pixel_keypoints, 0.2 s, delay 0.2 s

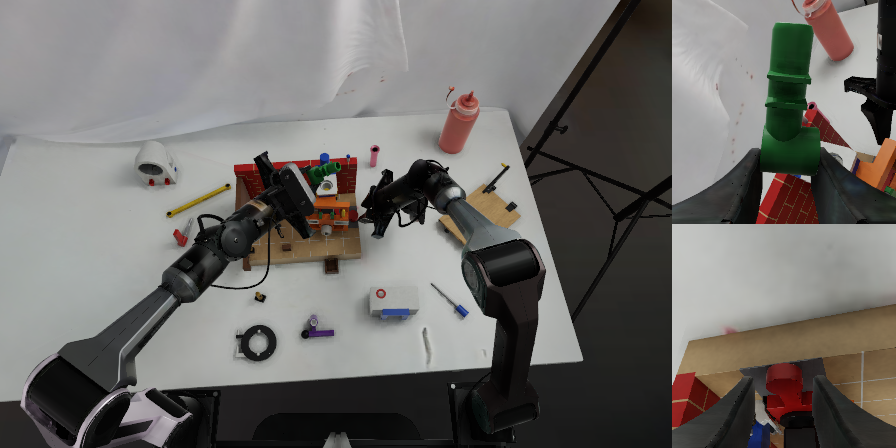R 71 -27 968, -48 27 83, -18 90 -40, 33. L -50 -84 757, 52 -51 69, 50 83 24, 27. Camera 940, -1 -42 -91

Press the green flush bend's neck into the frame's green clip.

R560458500532466501528500498 L452513472496458453489445464
